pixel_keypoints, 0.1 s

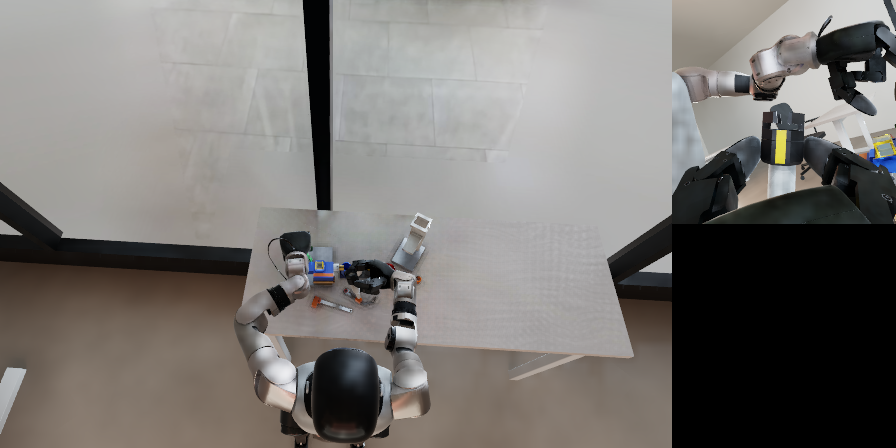R 48 156 1151, -88 14 -46, -46 -53 71, 32, tips -12 62 129, -13 103 126, -47 42 59. L -88 89 1195, 12 42 90, 9 -91 41, 23, tips 6 68 124, 7 99 130, 45 42 56. Camera 1254, 1 -48 -88

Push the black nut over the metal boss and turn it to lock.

R551569500520588504513575496t500500500i500500500 L461521507471533507469558503t500500500i500500500m500500500
